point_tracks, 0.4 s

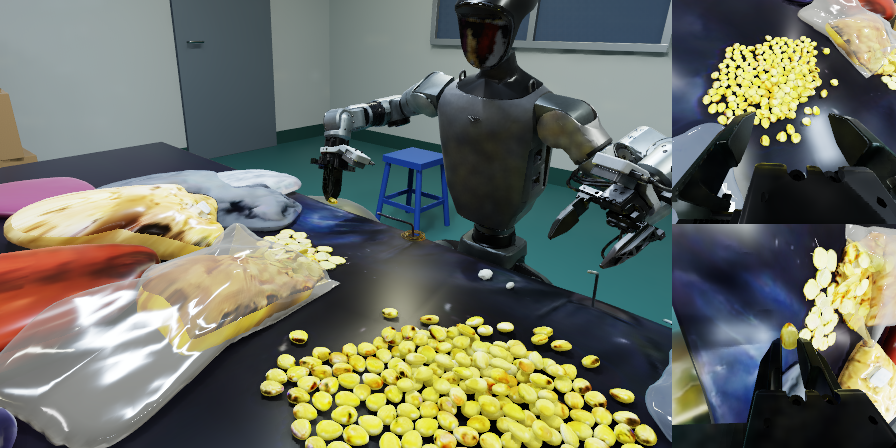R -13 -62 1081, -9 99 -8, -68 -12 -72, 15. L 326 30 644, -76 65 -3, -37 -40 84, 82. Camera 438, 0 -92 -38
0: (335.4, 144.3, 1.090)
1: (335.7, 197.8, 1.093)
2: (325.0, 195.3, 1.068)
10: (645.6, 188.5, 0.647)
11: (550.8, 230.7, 0.687)
12: (611.5, 264.2, 0.601)

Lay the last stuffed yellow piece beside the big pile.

0: (338.8, 143.3, 1.055)
1: (338.9, 198.6, 1.059)
2: (333.1, 196.3, 1.029)
10: (645.6, 188.4, 0.647)
11: (550.7, 230.5, 0.687)
12: (611.4, 264.1, 0.601)
